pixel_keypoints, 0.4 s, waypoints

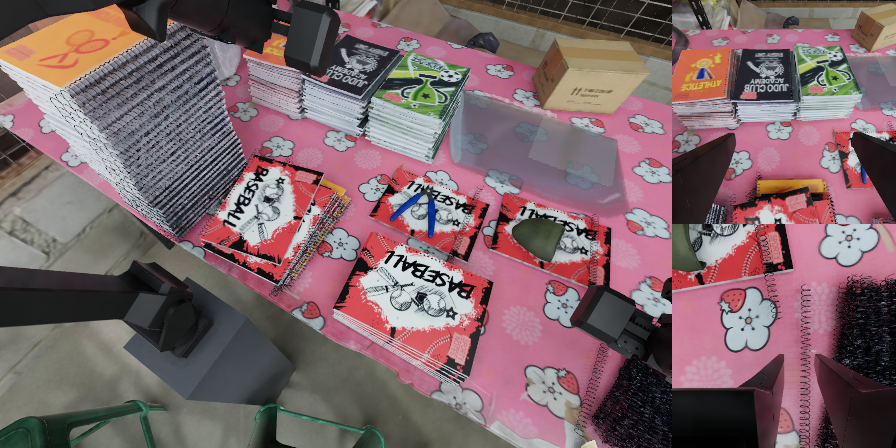R 401 161 422, 24 20 95, 81 51 -31, 23. L -57 -237 400, 42 -24 88, 85 44 -29, 86. Camera 516, -1 -52 -85

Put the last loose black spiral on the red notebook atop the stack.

R857743486765686492802720487 L390178500491246500425214500
